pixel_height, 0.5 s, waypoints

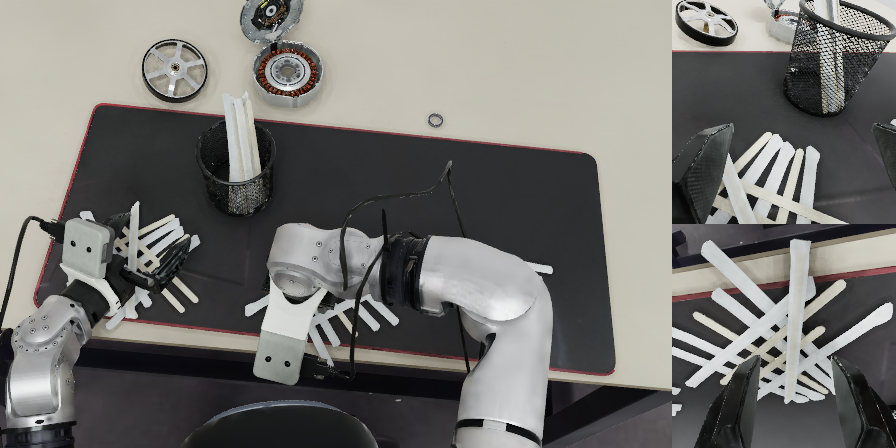R 9 818 280, 2 100 9, -97 0 23, 44. L -162 797 350, 50 26 83, 86 -22 -45, 82. Camera 861, 5 91 42, 100 -6 0

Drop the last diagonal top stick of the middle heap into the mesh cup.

R302294045501503501501 L153232065
